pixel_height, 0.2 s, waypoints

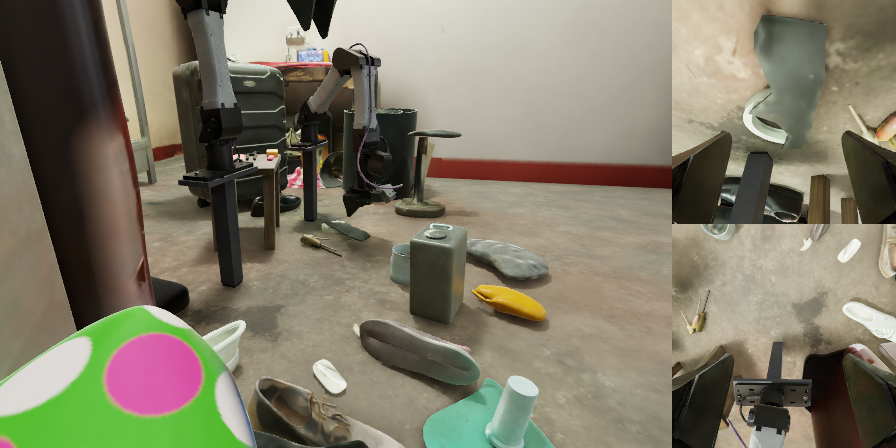R -36 -119 758, 45 88 -14, -31 1 -95, 87. L 75 379 1216, 7 99 12, -52 14 -84, 86. Camera 490, 0 34 94, 100 0 0

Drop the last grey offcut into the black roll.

R317025609 L357218076500500500501
